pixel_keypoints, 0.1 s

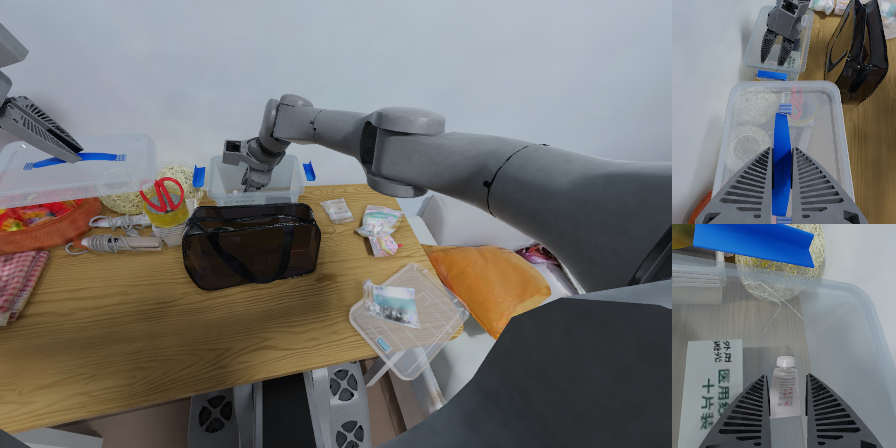R -285 -104 845, -51 36 78, -8 -92 37, 49. L -523 -144 535, 21 50 84, 39 74 -54, 24. Base. Head -15 49. Camera 633, 14 -67 -73

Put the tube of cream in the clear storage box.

R419415481408463480409429485 L161311500236400503239383497 B500500500 E500499
